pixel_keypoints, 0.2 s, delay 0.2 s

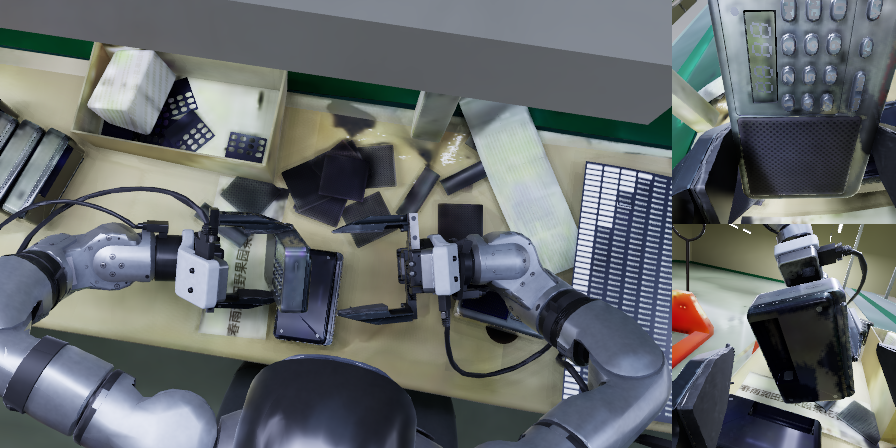R 10 50 807, -99 7 -16, -7 -100 -1, 79. L -62 41 842, 97 5 24, -11 97 23, 70. Camera 935, 0 -18 -98

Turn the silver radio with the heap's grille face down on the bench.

R615546494509636494501488489 L334567502449614481448508491
